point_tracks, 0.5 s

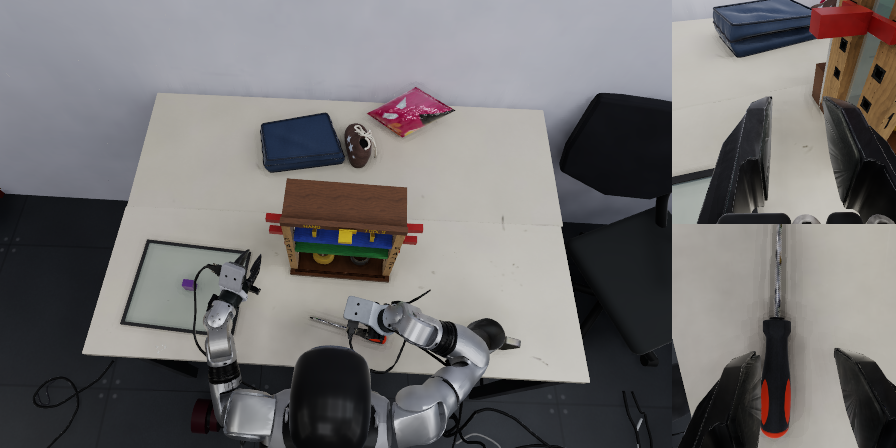R 59 225 1024, -47 22 86, 23 -91 36, 42. L -194 76 1039, 33 -79 52, 94 31 -13, 27. Camera 1096, 2 -42 -91
0: (391.5, 320.1, 0.921)
1: (358.7, 335.4, 1.013)
2: (364.3, 308.8, 1.035)
10: (229.3, 302.0, 0.977)
11: (262.0, 259.7, 1.036)
12: (243.2, 253.3, 1.042)

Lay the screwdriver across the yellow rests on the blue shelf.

0: (391.6, 321.9, 0.922)
1: (358.7, 339.4, 1.011)
2: (364.5, 312.8, 1.036)
10: (229.2, 302.2, 0.977)
11: (262.1, 260.1, 1.037)
12: (243.1, 253.6, 1.043)
